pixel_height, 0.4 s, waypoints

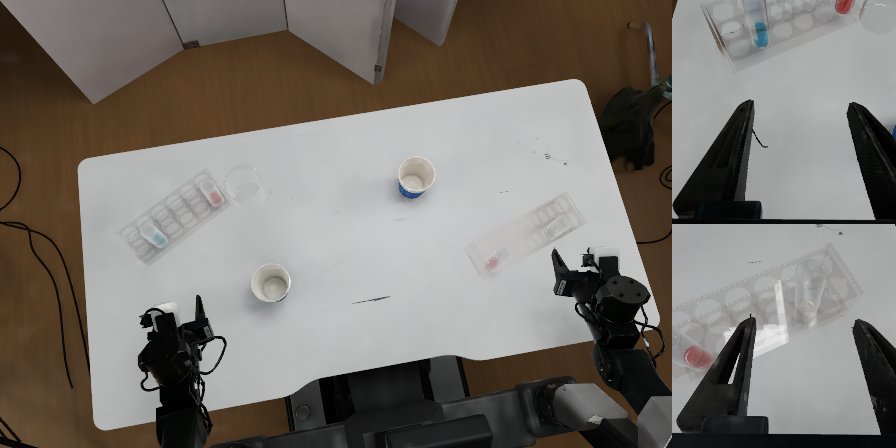R 448 1041 216, -2 55 84, 100 -1 4, 61. L -284 1036 119, -21 54 81, 97 2 24, 60. Camera 1210, 0 97 26, 100 0 0

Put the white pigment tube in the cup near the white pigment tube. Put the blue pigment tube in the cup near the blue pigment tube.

R571238140496504501499 L154256159488489494501
